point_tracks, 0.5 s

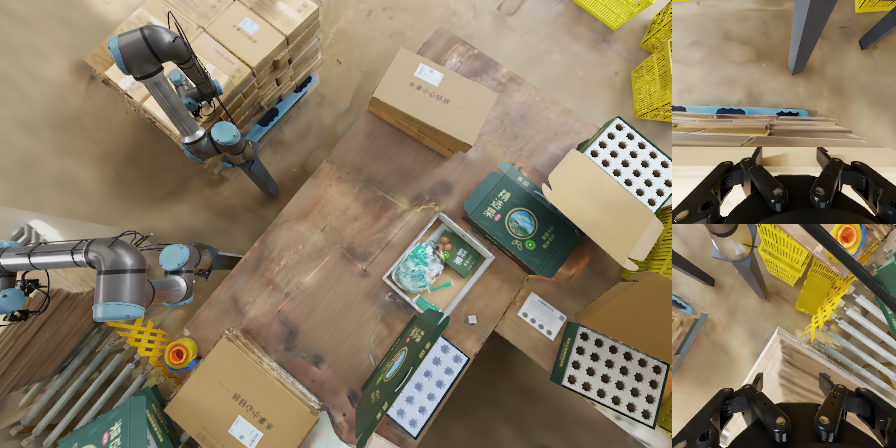R -1149 290 1040, -12 20 97, -9 97 -21, 87. L -794 -685 1635, 0 16 99, -61 78 -13, 87. Camera 1547, 0 -16 -99
0: (8.4, 301.0, 0.924)
1: (45.6, 284.4, 1.052)
2: (36.9, 312.8, 1.029)
10: (196.1, 100.0, 1.517)
11: (200.4, 118.6, 1.628)
12: (212.1, 105.9, 1.642)

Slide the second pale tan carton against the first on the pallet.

0: (8.3, 301.0, 0.924)
1: (45.6, 284.4, 1.051)
2: (36.8, 312.8, 1.029)
10: (196.2, 100.8, 1.509)
11: (200.2, 119.4, 1.620)
12: (212.3, 106.7, 1.634)
